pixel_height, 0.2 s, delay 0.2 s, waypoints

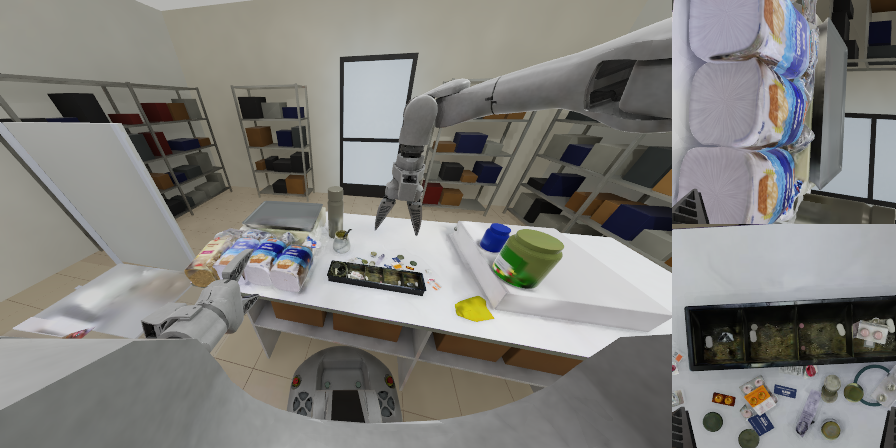R 195 358 516, 0 100 0, -97 0 25, 119. L -227 381 347, 1 36 93, -1 -93 36, 119. Base. Camera 568, -1 54 84, 100 1 0

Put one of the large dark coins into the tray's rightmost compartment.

R396230210501500500500 L252274187500500500499 B520503511
